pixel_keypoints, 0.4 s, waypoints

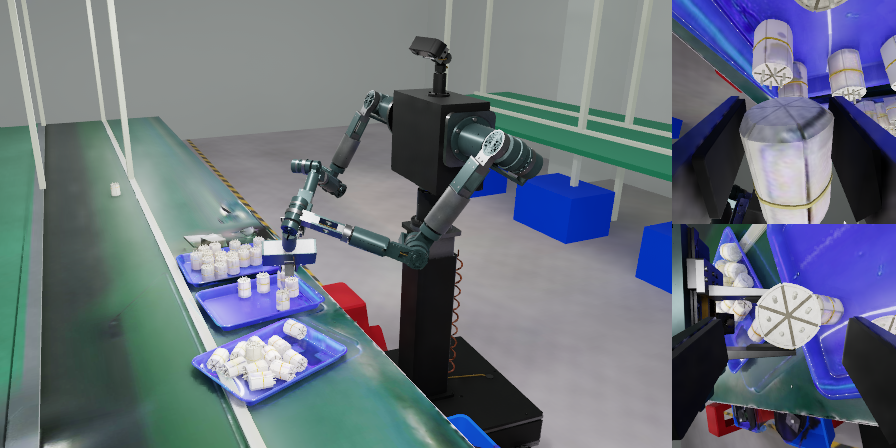R -136 62 1872, -26 86 -43, -9 42 90, 57. L -142 129 1837, -9 42 90, -99 4 -11, 38. Camera 884, 0 -94 -34

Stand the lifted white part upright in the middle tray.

R461492495453538497452551493 L454539503445563503461561502
